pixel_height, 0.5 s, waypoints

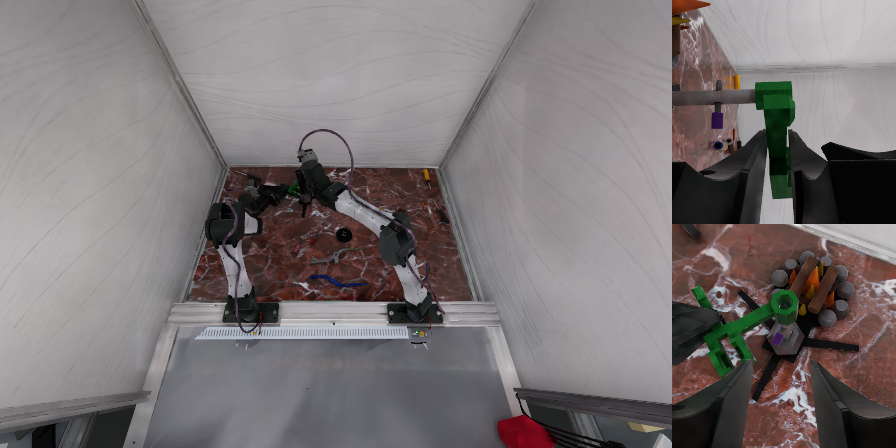R -104 749 644, -38 42 82, 91 0 42, 41. L -205 823 670, 56 -6 83, -6 -100 -4, 13. Camera 964, 1 86 51, 100 -1 0

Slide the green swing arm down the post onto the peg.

R307181215500500500501 L286188139505500498487
